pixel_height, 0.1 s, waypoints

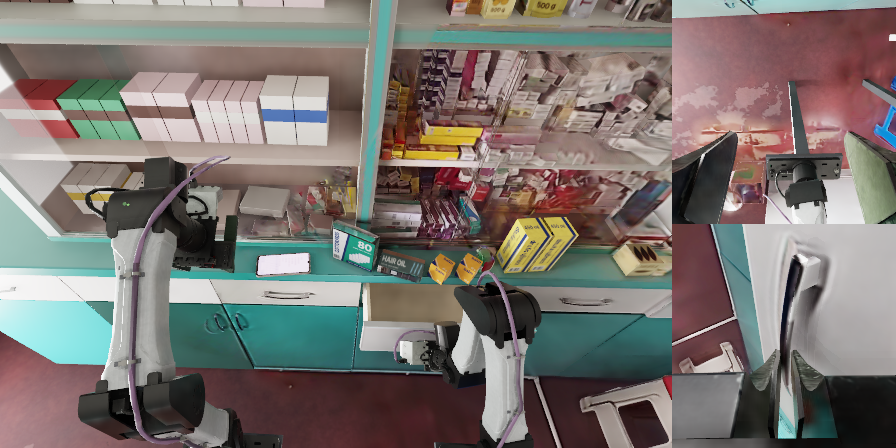R 325 984 388, 1 83 56, 2 -56 83, 8. L -253 557 386, 4 90 44, 100 -1 -6, 87. Camera 1067, 0 75 67, 100 0 0

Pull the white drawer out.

R448366080489502500492 L209265510
